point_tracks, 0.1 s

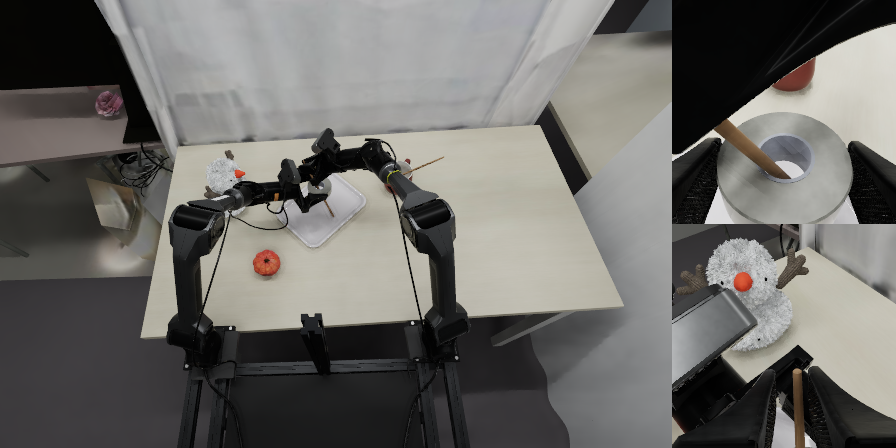R -89 -170 1045, -84 0 54, 37 -73 58, 19. L -54 -114 1099, 88 -14 45, 37 81 -46, 74. Camera 1041, -1 -48 -88
0: (340.6, 161.8, 0.981)
1: (302.5, 169.7, 1.034)
2: (308.1, 161.2, 1.056)
10: (280.9, 190.7, 1.045)
11: (323.7, 198.6, 1.077)
12: (313.1, 175.2, 1.121)

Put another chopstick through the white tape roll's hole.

0: (346.7, 157.5, 0.959)
1: (307.5, 165.8, 1.012)
2: (313.4, 156.9, 1.035)
10: (280.9, 190.7, 1.046)
11: (321.3, 193.3, 1.087)
12: (315.4, 180.2, 1.111)
